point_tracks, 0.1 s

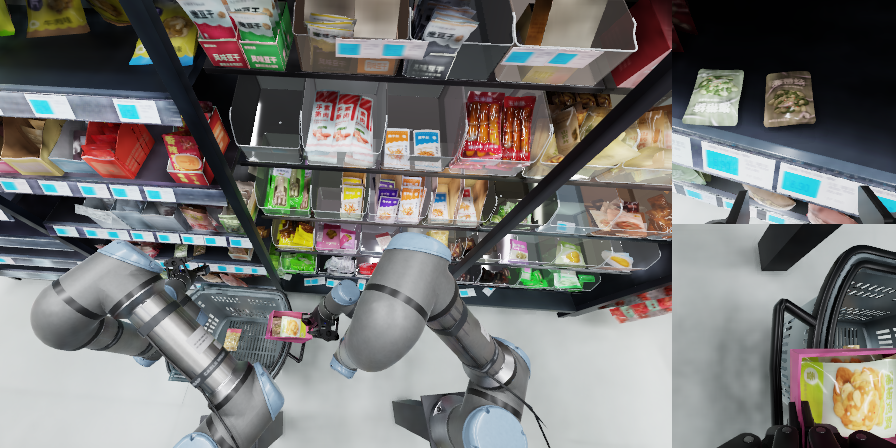R -93 385 1032, -41 60 69, -91 -26 -32, 5. L -596 187 1175, -14 -18 97, 97 -20 11, 75. Camera 1622, 1 -52 -86
0: (323.4, 315.0, 0.950)
1: (314.3, 327.3, 1.036)
2: (308.1, 326.4, 1.028)
10: (185.4, 278.2, 1.058)
11: (207.8, 265.4, 1.180)
12: (184.8, 270.4, 1.170)

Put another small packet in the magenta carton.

0: (313.7, 313.3, 0.934)
1: (311.7, 326.4, 1.025)
2: (306.4, 325.9, 1.022)
10: (185.1, 278.0, 1.068)
11: (207.0, 264.8, 1.190)
12: (184.0, 269.0, 1.178)
